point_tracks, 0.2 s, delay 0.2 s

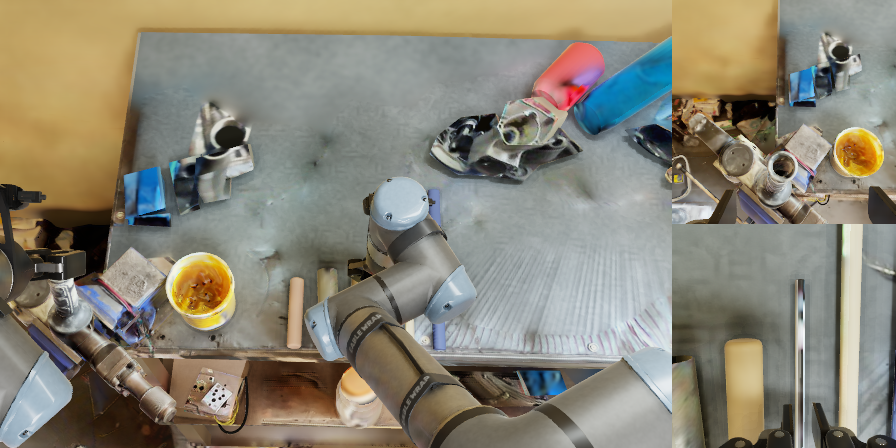R 84 103 1389, 0 43 90, 100 2 -1, 17. L -363 41 1006, -1 -6 100, 100 0 1, 88. Camera 1349, 0 -43 -90
0: (390.8, 257.8, 1.281)
1: (375.3, 285.9, 1.389)
2: (397.4, 286.3, 1.389)
10: (-5.1, 269.7, 0.886)
11: (79.5, 258.0, 1.006)
12: (-10.3, 257.7, 1.005)

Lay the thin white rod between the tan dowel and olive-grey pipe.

0: (400.7, 210.3, 1.152)
1: (364.4, 245.0, 1.261)
2: (425.5, 246.1, 1.261)
